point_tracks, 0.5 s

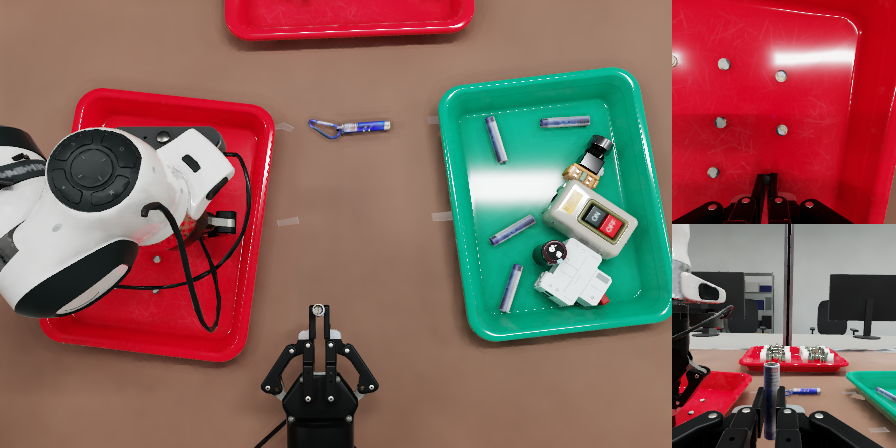R -18 105 749, -1 -99 14, 100 -1 -2, 13. L -180 10 857, 2 14 99, 100 -1 -2, 8. Camera 865, -2 -14 -99
0: (320.5, 425.5, 0.733)
1: (305.3, 316.4, 0.750)
2: (334.2, 316.1, 0.749)
10: (172.5, 218.3, 0.739)
11: (207.6, 231.9, 0.857)
12: (186.2, 232.1, 0.858)

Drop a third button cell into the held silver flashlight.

0: (320.6, 425.4, 0.733)
1: (310.9, 316.3, 0.750)
2: (328.6, 316.1, 0.749)
10: (207.3, 253.3, 0.615)
11: (240.0, 263.8, 0.733)
12: (220.5, 263.9, 0.734)
